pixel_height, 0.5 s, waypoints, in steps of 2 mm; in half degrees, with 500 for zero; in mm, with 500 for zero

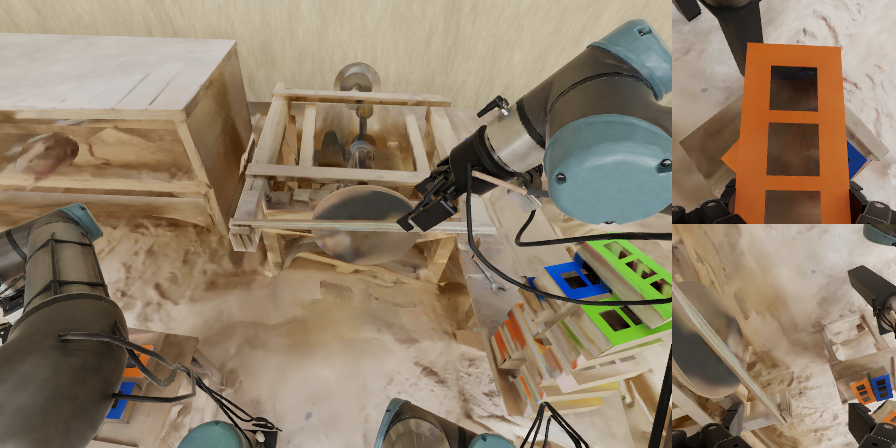R 128 365 377, -48 84 25, -46 0 -89, 87. L -588 711 302, 17 96 -20, -74 0 -67, 82. Camera 896, 1 73 68, 100 -1 0

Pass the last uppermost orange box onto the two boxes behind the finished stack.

R405212266500501501501 L070338092500500500488
